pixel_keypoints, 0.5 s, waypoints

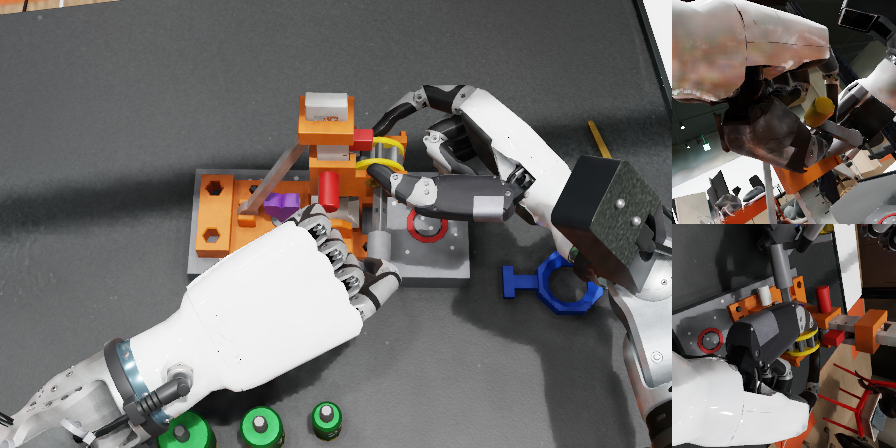R 28 -52 686, -98 4 18, 3 -92 38, 21, tips 11 85 182, 0 122 182, -11 82 116, -28 85 117, -46 87 119. L 18 28 659, 51 -36 78, -76 24 60, 10, tips 6 -88 181, -4 -117 177, -16 -83 118, -33 -83 117, -51 -87 118. Camera 769, 0 -39 -92

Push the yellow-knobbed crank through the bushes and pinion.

R711376500540407506541369494t500500500i500500500 L421661507512545498534534507t500500500i500500500
